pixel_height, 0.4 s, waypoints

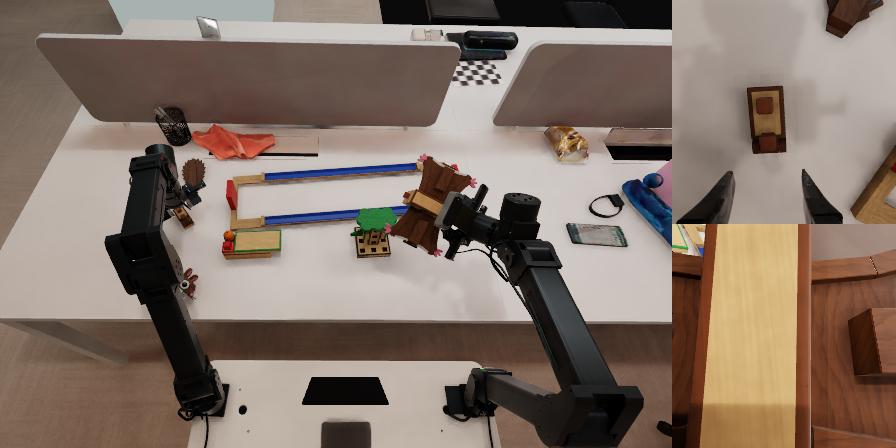R 244 665 453, -61 43 66, 43 -53 73, 31. L -412 828 557, -17 96 22, 79 0 62, 43. Camera 915, 2 85 53, 100 -2 0

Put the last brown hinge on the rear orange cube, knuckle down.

R438212251500500500469 L182214074498500499501
